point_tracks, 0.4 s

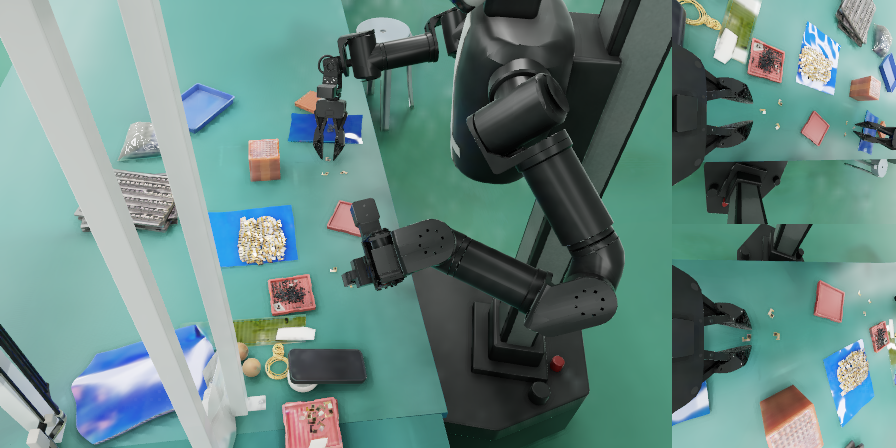R -23 -197 1657, -7 94 33, -99 -11 12, 30. L 53 120 1265, -15 22 96, 95 -22 20, 33. Camera 1083, 0 -69 -73
0: (330.9, 114.6, 1.618)
1: (336.7, 156.9, 1.654)
2: (319.6, 155.2, 1.660)
10: (371.7, 270.5, 1.149)
11: (371.2, 275.2, 1.270)
12: (348.8, 280.9, 1.259)

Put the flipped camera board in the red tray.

0: (330.8, 115.1, 1.618)
1: (331.2, 157.0, 1.656)
2: (324.4, 156.2, 1.658)
10: (371.6, 270.5, 1.149)
11: (370.9, 275.2, 1.270)
12: (349.0, 280.8, 1.259)
